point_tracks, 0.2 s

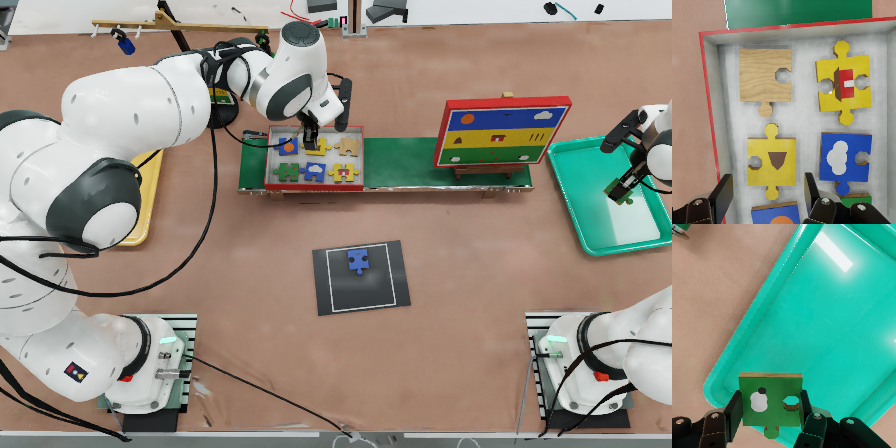R 688 -82 964, 10 45 88, 75 -62 23, 50. L -57 -227 1040, 2 32 95, -9 94 -32, 62. Camera 1042, -3 -32 -95
0: (649.5, 160.4, 0.858)
1: (611.6, 198.8, 0.956)
2: (628.6, 181.2, 0.973)
10: (310.4, 109.6, 0.926)
11: (312.5, 150.8, 1.027)
12: (316.0, 123.4, 1.053)

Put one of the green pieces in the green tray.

0: (663.1, 151.0, 0.875)
1: (631.5, 185.2, 0.976)
2: (639.5, 178.0, 0.982)
10: (310.1, 109.6, 0.927)
11: (312.6, 150.7, 1.027)
12: (316.0, 123.6, 1.053)
